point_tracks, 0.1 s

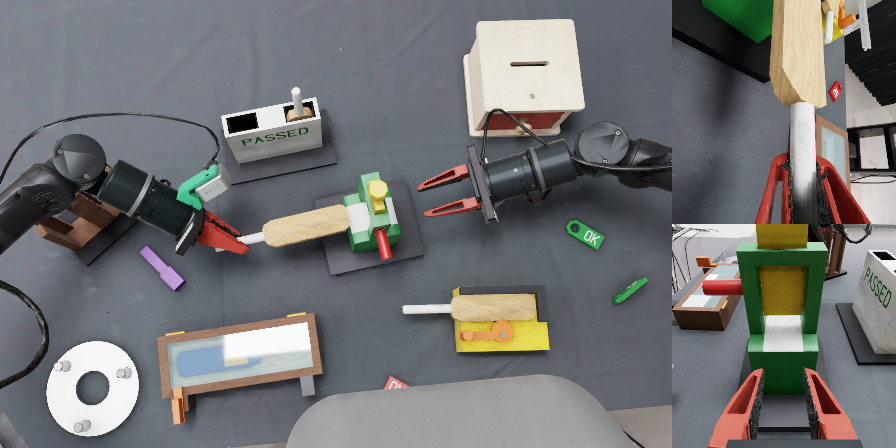R 135 -36 832, -92 27 29, -22 -95 22, 32. L -138 30 825, 80 44 41, 16 50 -85, 12. Camera 921, 0 -22 -98
0: (516.5, 173.0, 0.797)
1: (436.0, 215.8, 0.826)
2: (426.8, 181.1, 0.838)
10: (159.1, 206.5, 0.776)
11: (238.0, 251.3, 0.811)
12: (237.6, 239.3, 0.839)

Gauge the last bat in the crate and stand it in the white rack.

0: (516.5, 173.0, 0.797)
1: (436.0, 215.9, 0.826)
2: (426.8, 181.1, 0.838)
10: (169.5, 203.9, 0.778)
11: (247.3, 247.1, 0.818)
12: (247.0, 239.5, 0.835)
